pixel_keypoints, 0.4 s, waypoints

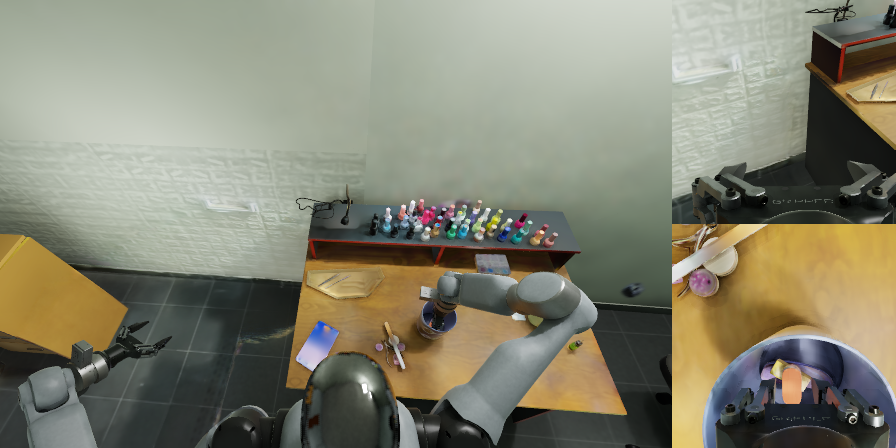R 374 384 1240, 3 62 78, 26 -76 59, 36. L -556 331 1021, 41 -22 89, 88 35 -32, 102. Camera 1272, -3 -62 -78

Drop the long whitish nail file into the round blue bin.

R604628491597659489598635495
